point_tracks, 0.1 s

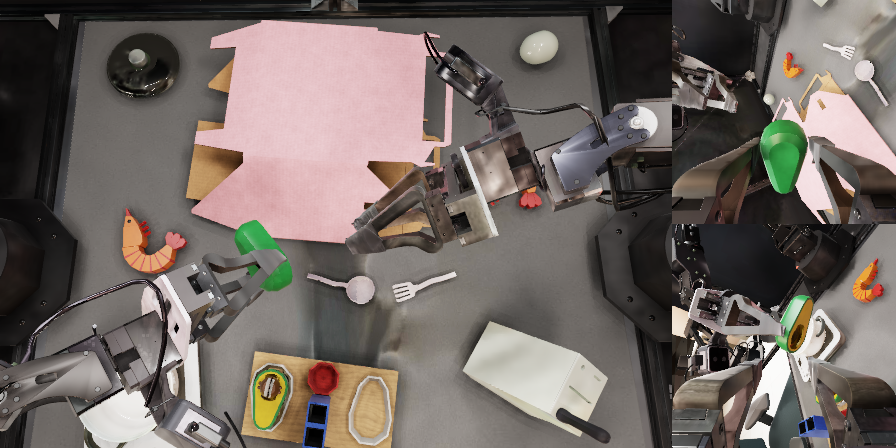R 23 7 428, -91 32 27, 17 -30 94, 36. L -67 44 461, 74 -34 59, -42 46 78, 43. Camera 698, -1 -24 -97
0: (499.3, 184.9, 0.396)
1: (358.2, 242.6, 0.402)
2: (365.7, 222.3, 0.454)
10: (141.6, 329.6, 0.391)
11: (255.6, 282.9, 0.486)
12: (275.8, 257.2, 0.437)

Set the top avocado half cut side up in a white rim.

0: (479.5, 187.1, 0.392)
1: (349.8, 269.3, 0.396)
2: (356.5, 247.9, 0.450)
10: (141.2, 337.3, 0.404)
11: (267.0, 280.2, 0.466)
12: (271.9, 275.7, 0.448)
